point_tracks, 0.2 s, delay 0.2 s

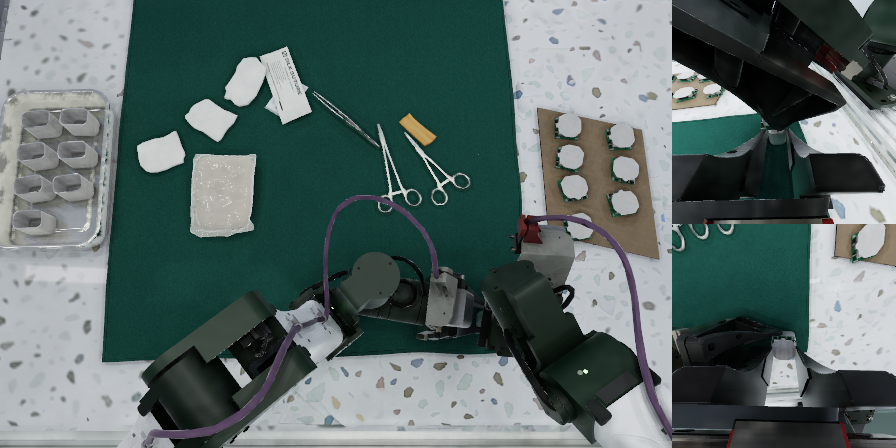R 220 121 766, 6 -26 96, 100 9 -4, 34. L 202 129 801, 98 18 1, -17 95 -25, 27. Camera 843, -2 -24 -97
0: (527.3, 361.6, 0.651)
1: (483.4, 314.6, 0.767)
2: (524.6, 318.5, 0.765)
10: (397.5, 303.0, 0.799)
11: (482.0, 335.6, 0.795)
12: (485.6, 301.2, 0.806)

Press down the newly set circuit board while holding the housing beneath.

0: (528.6, 361.6, 0.648)
1: (480.0, 314.0, 0.765)
2: (530.3, 318.8, 0.763)
10: (397.5, 303.0, 0.799)
11: (482.5, 330.9, 0.796)
12: (485.1, 305.7, 0.805)
